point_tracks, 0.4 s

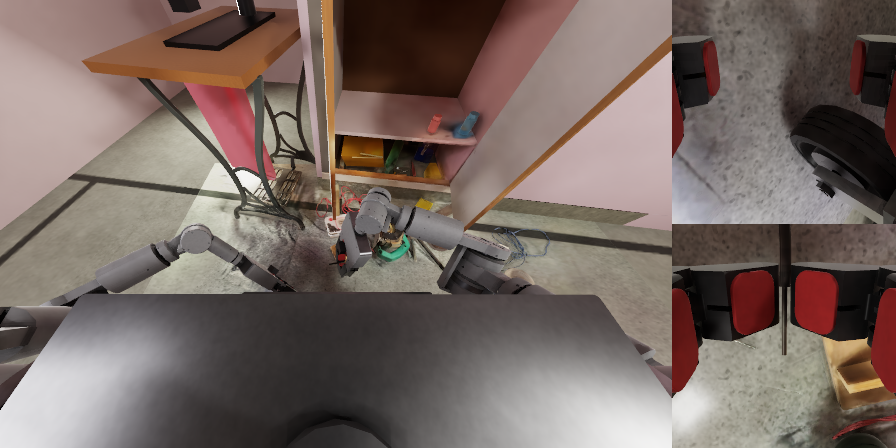R 21 182 853, -20 55 81, -17 -83 53, 2. L -166 309 804, 56 63 54, 60 15 -79, 106. Base. Camera 931, 0 -54 -84
0: (347.2, 252.9, 0.756)
1: (341.0, 266.5, 0.847)
2: (340.2, 261.9, 0.859)
10: (276.6, 283.5, 0.739)
11: (303.9, 303.3, 0.754)
12: (291.0, 290.0, 0.853)
base: (0.000, 0.000, 0.000)

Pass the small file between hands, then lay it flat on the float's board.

0: (347.2, 252.9, 0.756)
1: (341.0, 266.3, 0.848)
2: (340.2, 262.1, 0.858)
10: (300.0, 274.8, 0.746)
11: (316.5, 300.3, 0.781)
12: (309.4, 276.3, 0.874)
